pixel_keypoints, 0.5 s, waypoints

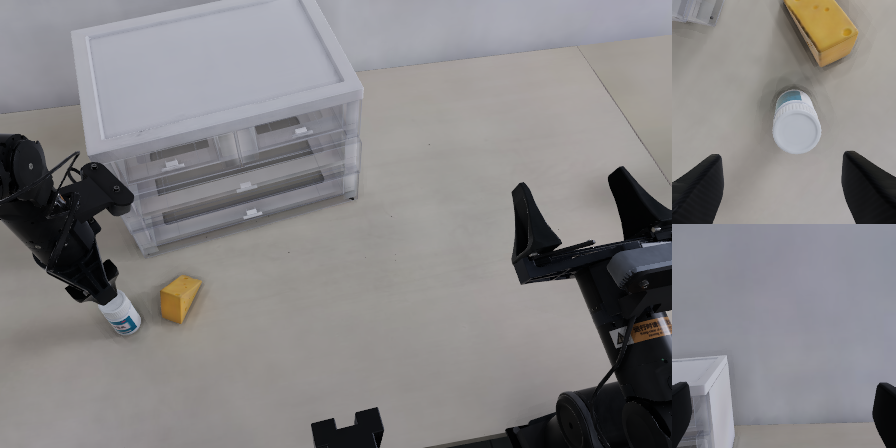R 228 -33 542, -23 -90 37, 97 -16 20, 98. L -300 63 688, 1 52 85, 70 61 -38, 62. Camera 730, 0 -57 -82

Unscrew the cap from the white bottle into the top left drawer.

L245537581295642562263584562
